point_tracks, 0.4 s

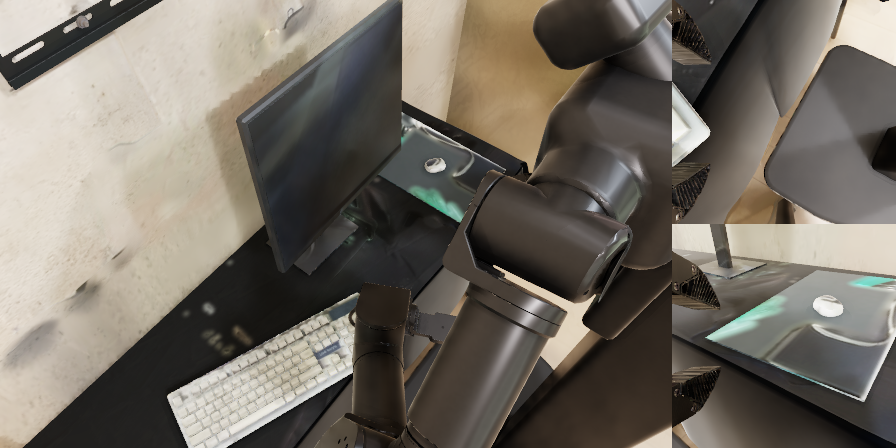R 406 -63 1259, -80 23 55, 58 54 61, 51. L 110 242 1115, 10 40 91, -20 91 -37, 85. Camera 1062, -2 -58 -82
0: (559.3, 183.8, 1.192)
1: (501.2, 188.9, 1.237)
2: (512.8, 206.1, 1.281)
10: (387.7, 326.3, 1.006)
11: (384.4, 364.1, 1.095)
12: (392.4, 314.5, 1.135)

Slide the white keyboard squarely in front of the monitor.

0: (559.2, 183.7, 1.192)
1: (501.1, 188.8, 1.237)
2: (512.8, 206.2, 1.281)
10: (382.3, 314.9, 1.017)
11: (379.7, 353.2, 1.107)
12: (385.4, 303.9, 1.147)
